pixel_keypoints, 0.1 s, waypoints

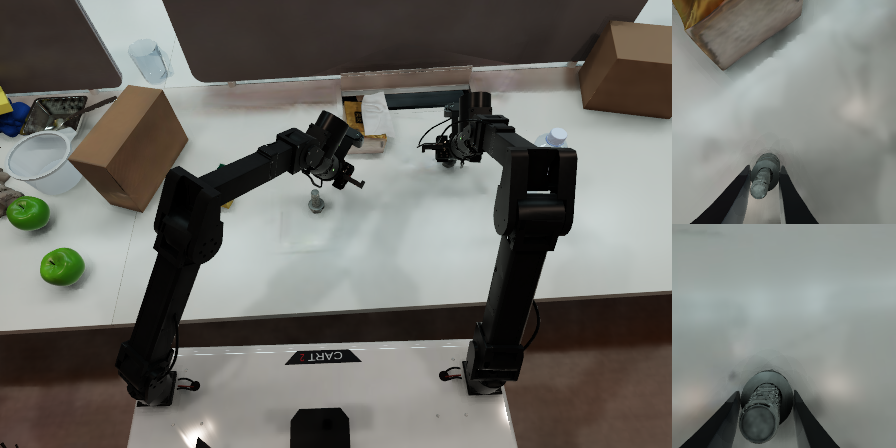R 283 -171 1002, 3 0 100, 100 1 -3, 37. L 9 -114 972, 30 8 95, 81 50 -30, 20. Camera 832, -2 -50 -87

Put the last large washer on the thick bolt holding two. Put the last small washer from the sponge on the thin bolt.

R629383503601397503629397503 L487413505512437503496423505
